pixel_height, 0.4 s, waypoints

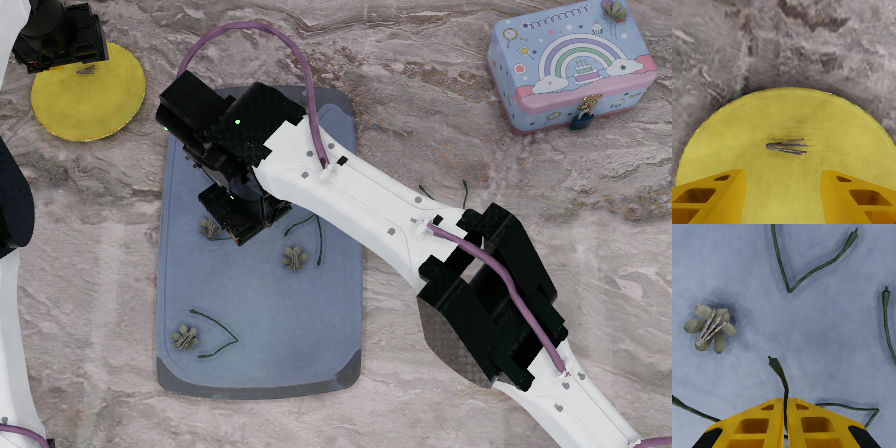R -110 818 329, -11 99 8, 77 3 63, 1. L -349 823 548, -5 97 23, 98 0 20, 38. Camera 871, -2 93 36, 100 2 0

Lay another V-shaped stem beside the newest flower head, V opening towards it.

R251216056501503501499 L075058048500500500501
